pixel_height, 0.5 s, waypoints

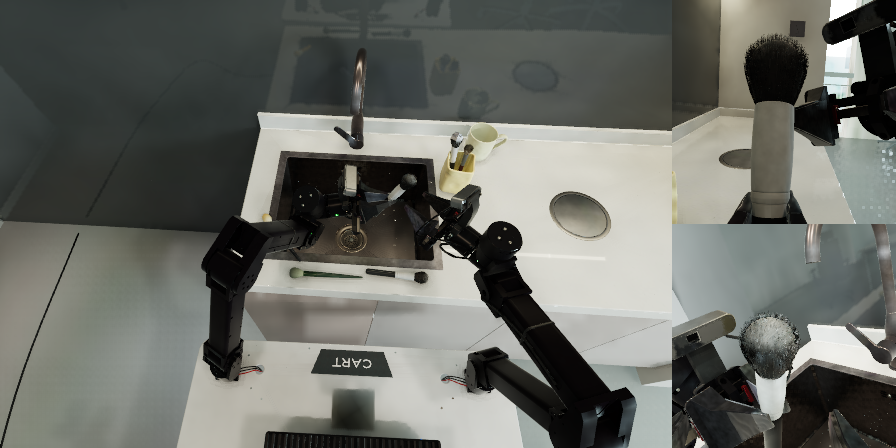R 181 654 440, -70 -4 72, 68 30 67, 71. L 121 694 481, 97 -25 -2, -3 -4 -100, 17. Camera 912, 0 86 51, 100 0 0

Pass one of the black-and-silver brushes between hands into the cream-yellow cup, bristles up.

R420203261501501500501 L389198224502500499483
